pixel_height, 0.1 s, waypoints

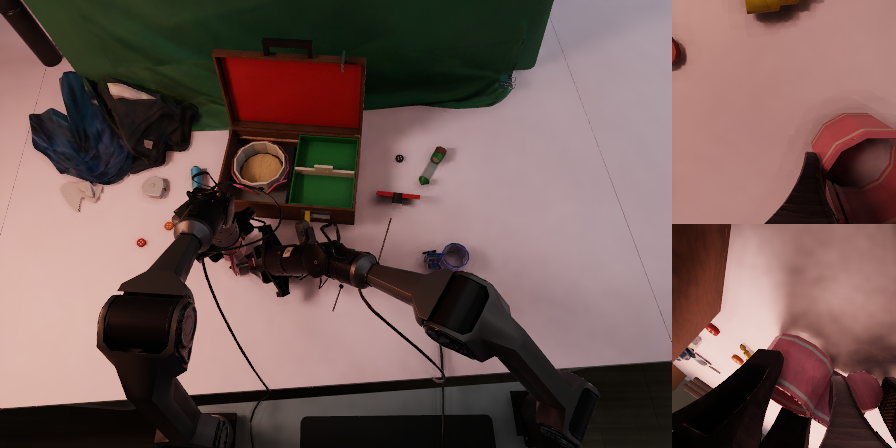R -189 874 316, -70 68 22, 24 51 -83, 22. L -244 866 354, -11 99 10, 70 1 71, 54. Camera 903, -2 91 42, 100 2 0

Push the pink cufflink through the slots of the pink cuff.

R252263030500499500490 L229244039500500500493
